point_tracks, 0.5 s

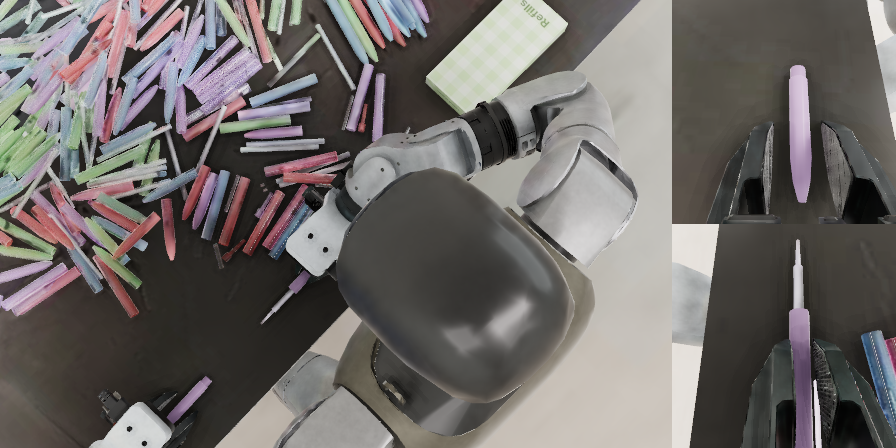R -30 54 1049, -49 63 60, -73 -67 11, 10. L -165 197 1028, 53 -45 72, 73 67 -11, 26. Camera 1057, 0 -16 -99
0: (363.9, 202.2, 0.977)
1: (318.4, 282.2, 1.047)
2: (298.2, 263.5, 1.050)
10: (104.2, 479.3, 0.942)
11: (197.6, 422.0, 1.026)
12: (167.2, 392.6, 1.031)

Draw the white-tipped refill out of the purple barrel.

0: (363.9, 202.1, 0.977)
1: (316.2, 280.0, 1.048)
2: (300.4, 265.3, 1.050)
10: (120.0, 461.4, 0.944)
11: (212.3, 405.9, 1.028)
12: (181.4, 376.2, 1.033)
